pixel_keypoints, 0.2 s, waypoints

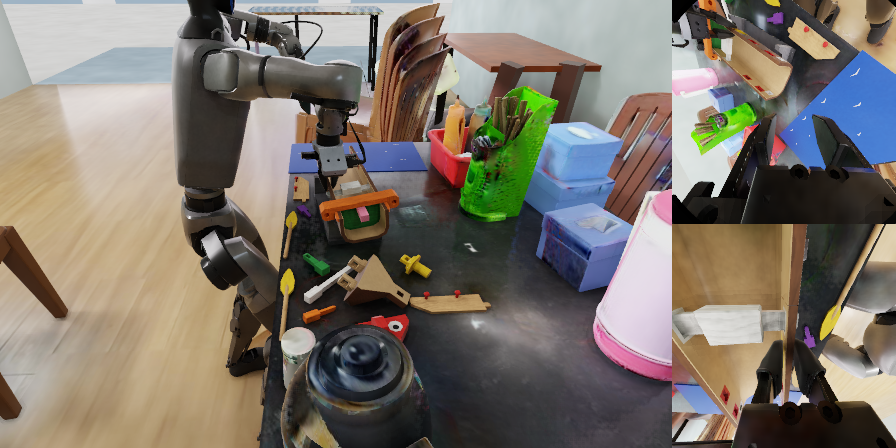R -16 -83 924, 0 83 55, -98 10 -15, 10. L -65 -309 1109, 35 94 1, -46 16 88, 40. Camera 519, 0 -84 -54

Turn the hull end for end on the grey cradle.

R492364494497441493487442494 L460263500470334503481318497
